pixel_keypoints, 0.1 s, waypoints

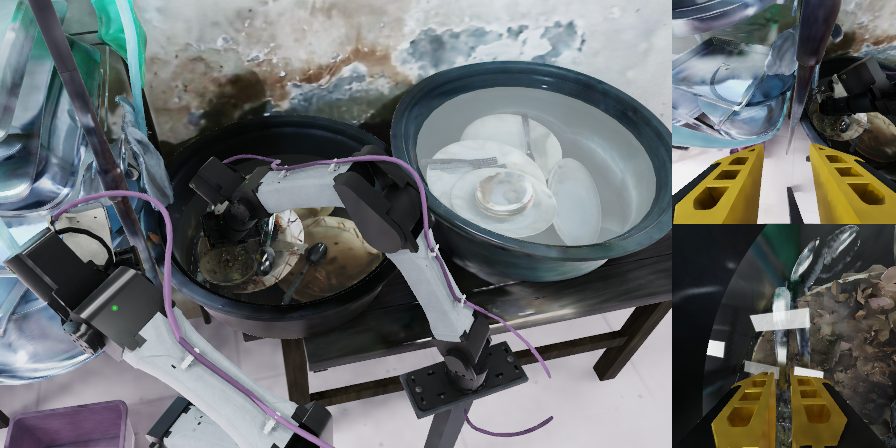R -228 31 1142, -41 33 85, 87 -15 48, 9. L -314 56 790, -27 -24 93, 94 -26 21, 39. Camera 945, 0 -65 -76

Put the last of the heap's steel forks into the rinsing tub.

R402475452383490466395490462 L263606500297551500249569499
